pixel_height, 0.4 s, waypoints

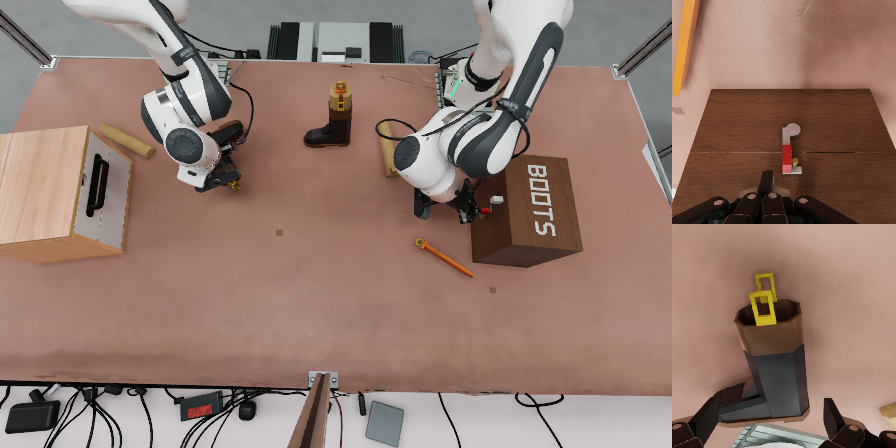R -384 813 503, -22 86 45, -91 -2 -41, 88. L 388 759 301, 71 71 -7, 10 0 100, 0. Camera 936, 0 95 32, 100 0 0

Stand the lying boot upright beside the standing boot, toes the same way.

R218159101502488497501 L476210177500500500499
